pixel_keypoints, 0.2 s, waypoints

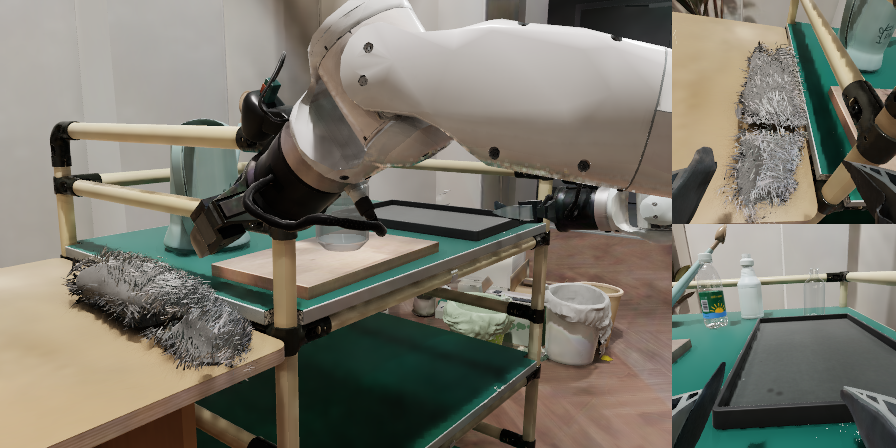R 318 -28 1073, -75 1 66, 66 -9 75, 86. L -90 12 579, -50 43 75, 71 -31 64, 85. Camera 262, 0 -98 -19

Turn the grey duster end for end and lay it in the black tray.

L428433541424499532339548537
